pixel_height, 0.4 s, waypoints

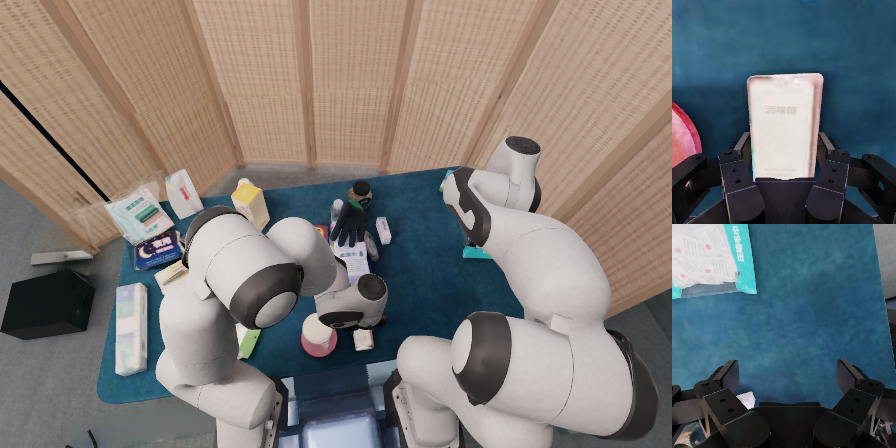R 384 833 518, 0 100 -1, -13 0 -99, 85. L 87 1097 317, 0 100 -1, 99 0 14, 56. Camera 1117, 0 84 54, 100 0 0

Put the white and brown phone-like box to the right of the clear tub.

R471230284500500500501 L362328019500500500460
